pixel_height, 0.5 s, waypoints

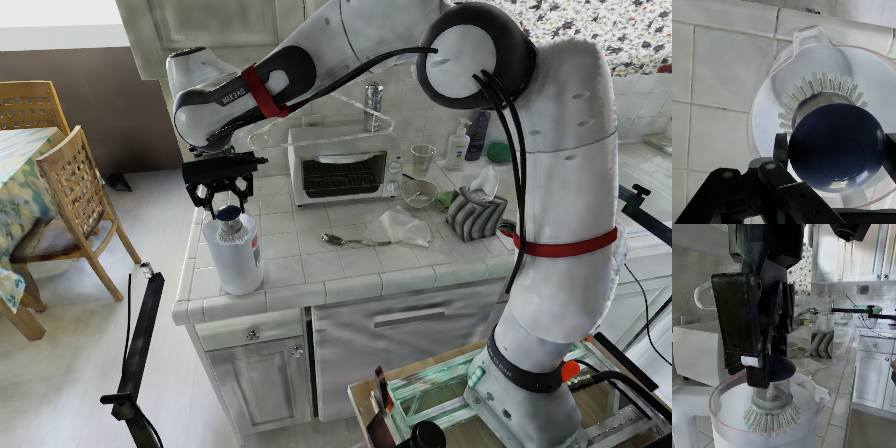R -251 494 651, 2 100 -1, -94 1 -35, 58. Camera 925, 0 63 78, 100 0 0

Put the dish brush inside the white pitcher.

R229226388501501502460
